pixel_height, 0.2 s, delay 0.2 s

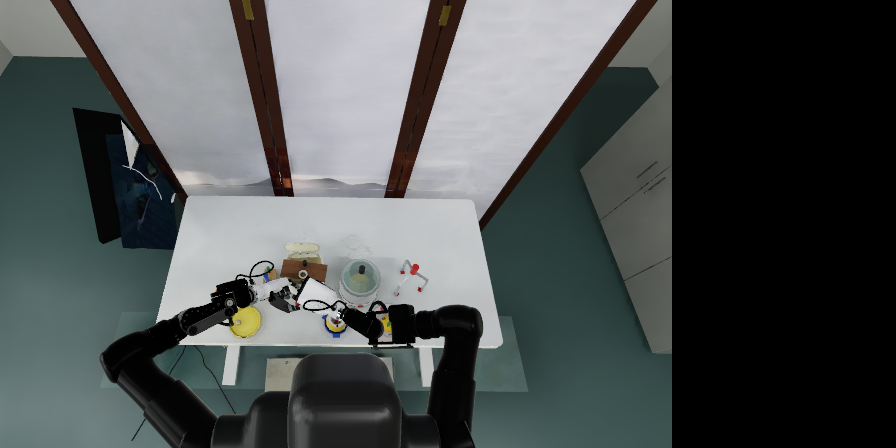R -93 1091 343, -58 82 -6, -75 -50 44, 15, tips -52 131 176, -58 171 194, -58 128 143, -77 133 132, -96 140 122. L -94 1096 340, 82 47 -32, 16 35 92, 31, tips 38 113 198, 41 178 210, 43 126 150, 64 130 145, 85 133 139. Camera 1269, 1 87 49, 100 -1 0

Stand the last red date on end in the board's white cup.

R300301178500500500485t500500500 L287304156509508508508t500501500i500500500
